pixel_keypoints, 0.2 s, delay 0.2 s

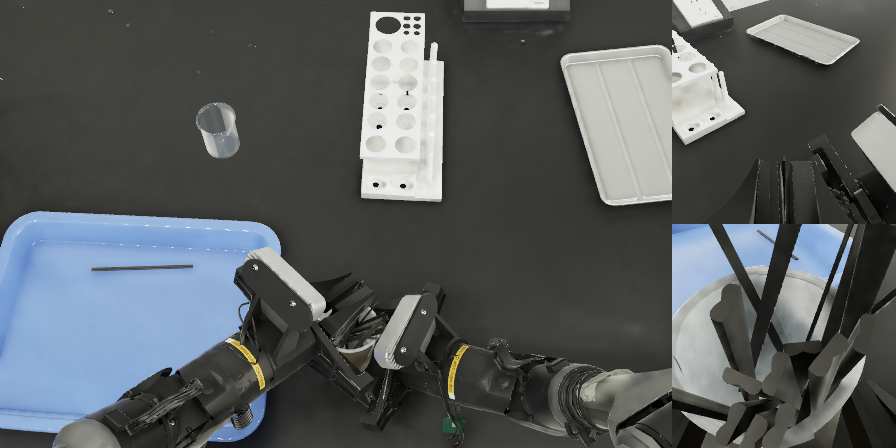R 17 127 865, -80 -14 58, 45 -78 43, 54. L 15 67 779, 68 -40 61, 70 62 -36, 1. Camera 862, -4 -48 -87

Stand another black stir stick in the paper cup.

R615719500501720501530637499 L429707515529614505517598503
